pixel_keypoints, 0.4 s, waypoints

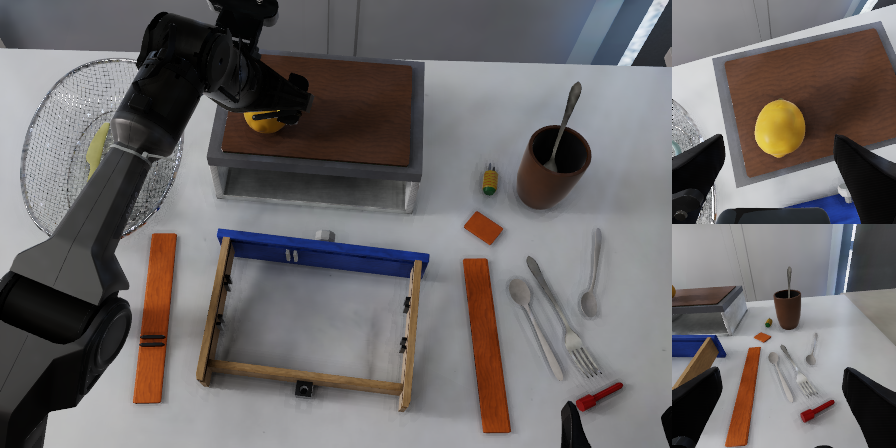R 285 194 695, -2 -73 69, 99 7 10, 100. L -94 -158 841, 16 -2 99, 94 30 -15, 92. Camera 861, 3 -48 -87

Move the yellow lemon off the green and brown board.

L410300589474344579398310576
